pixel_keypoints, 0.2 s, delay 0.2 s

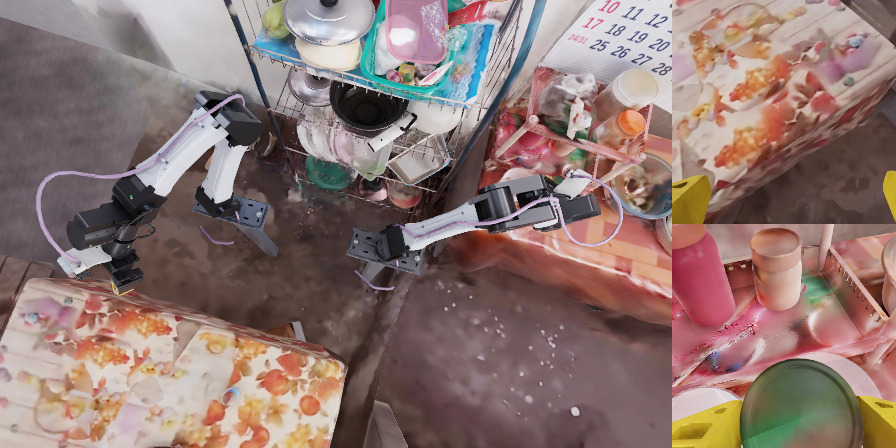R 646 -111 1105, 47 -55 69, 84 53 -15, 55. L -519 108 854, -56 67 49, -69 -70 17, 93. Camera 868, 0 -24 -97

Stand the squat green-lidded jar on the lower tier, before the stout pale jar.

R715474514711438510722445516 L286520500256543501287601499
